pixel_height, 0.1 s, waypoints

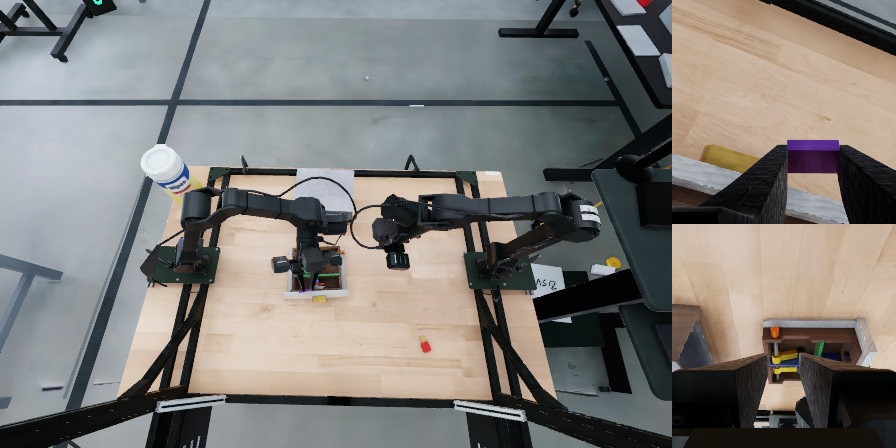R 123 777 281, -49 87 -1, 4 1 -100, 24. L -81 797 160, -1 57 -82, -93 -30 -20, 20. Camera 920, 0 92 40, 100 0 0

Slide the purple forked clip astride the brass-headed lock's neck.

R379243143500500500501 L310285124497505490480
